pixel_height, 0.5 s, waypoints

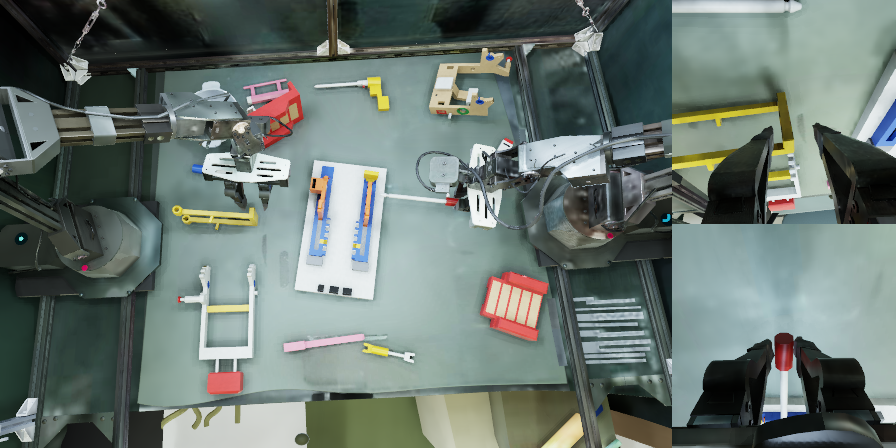R 236 809 260, -26 97 3, -11 0 -99, 16. L -166 796 252, -3 96 -28, 100 1 -8, 32. Camera 861, -1 97 26, 100 1 0

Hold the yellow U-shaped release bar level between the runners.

R457201052500501500484 L253205064502497503501
